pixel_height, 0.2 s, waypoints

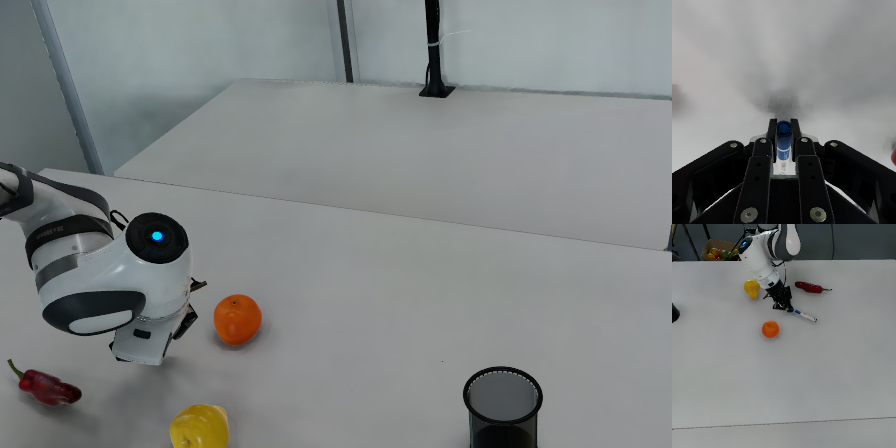R -386 731 847, -34 84 42, -79 -1 -61, 16. Camera 757, -7 54 84, 99 14 0

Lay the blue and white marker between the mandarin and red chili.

R152356021499502497484
